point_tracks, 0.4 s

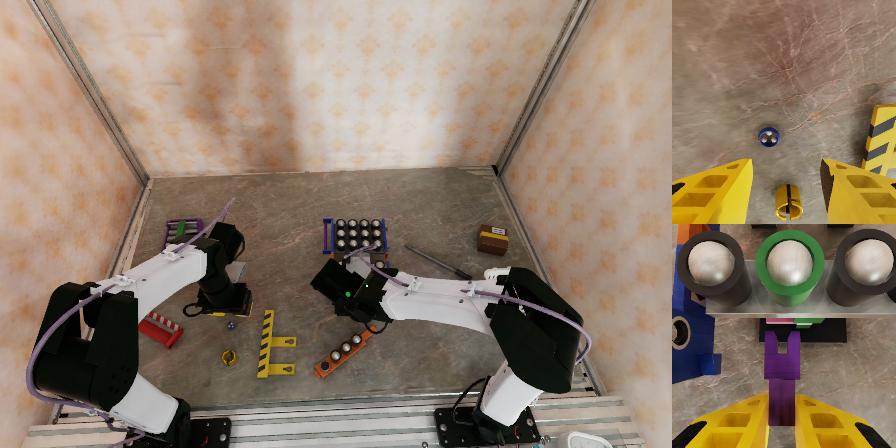R 40 167 828, -3 10 99, 100 1 3, 13. L -238 200 824, 4 62 78, 100 2 -6, 41. Camera 833, 2 -62 -78
0: (358.2, 302.3, 0.709)
1: (346.3, 296.1, 0.828)
2: (360.6, 296.2, 0.829)
10: (217.0, 285.6, 0.730)
11: (245.4, 311.6, 0.822)
12: (219.3, 310.7, 0.826)

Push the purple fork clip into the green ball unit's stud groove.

0: (358.4, 302.5, 0.709)
1: (349.5, 296.5, 0.828)
2: (358.1, 296.5, 0.829)
10: (213.7, 290.9, 0.725)
11: (240.7, 316.1, 0.819)
12: (213.7, 315.5, 0.820)
